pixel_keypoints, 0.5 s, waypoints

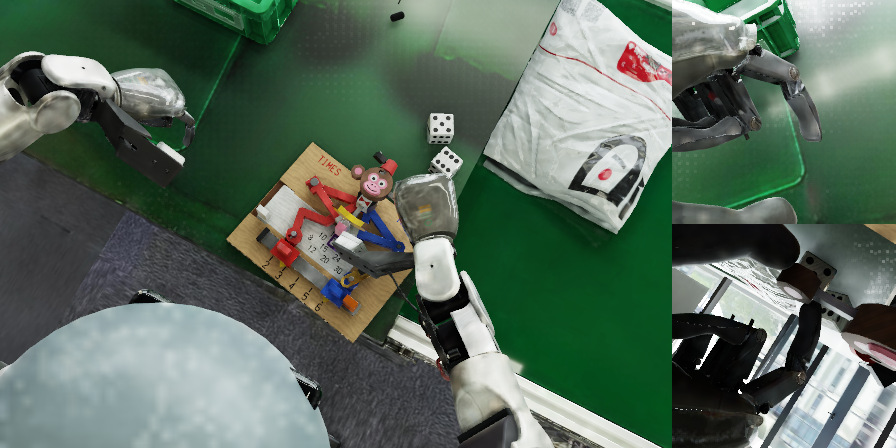R 112 -27 1133, 16 -17 97, -25 -96 -13, 23, tips 91 100 104, 39 138 133, 15 103 70, -4 109 76, -20 104 68. L -250 -113 1062, 2 55 83, -80 51 -32, 38, tips 96 -103 97, 41 -149 135, 15 -102 70, -3 -112 70, -17 -107 70. Camera 1157, 0 -27 -96

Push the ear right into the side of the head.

R561491501571499501562445500t500500500i500500500m500500500 L316303500317403499352373501t500500500i500501500m500500500
